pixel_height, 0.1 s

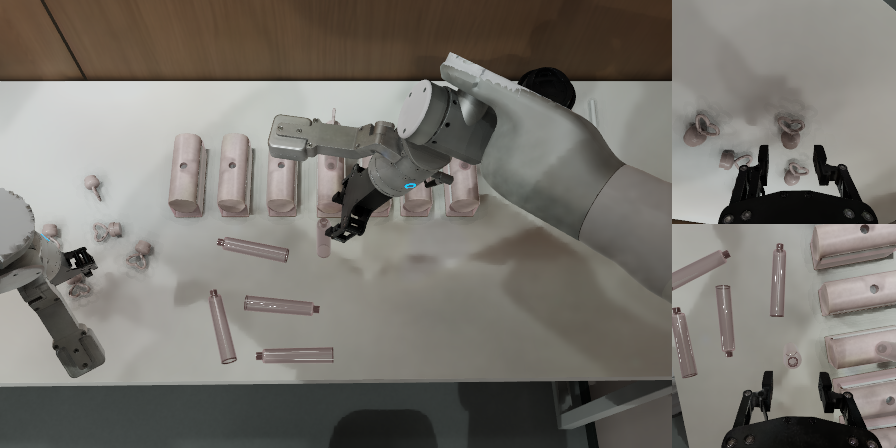R 17 741 358, -40 91 7, 17 0 99, 43. L -350 816 295, -12 97 21, -87 0 -50, 42. Camera 872, 1 91 42, 100 -2 0

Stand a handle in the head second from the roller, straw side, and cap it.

R332223102500500501501 L071280035500499499501
